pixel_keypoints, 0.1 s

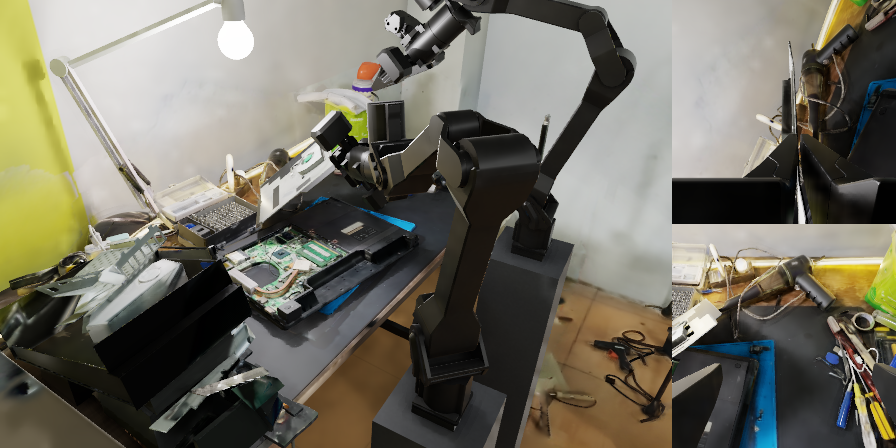R 105 -284 1070, -58 43 69, 56 -40 72, 86. L 2 -119 983, -45 -20 87, 59 67 46, 1. Camera 594, 0 -86 -51

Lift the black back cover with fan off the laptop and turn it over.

R596220488541292491569275490 L534422514505410510501400513
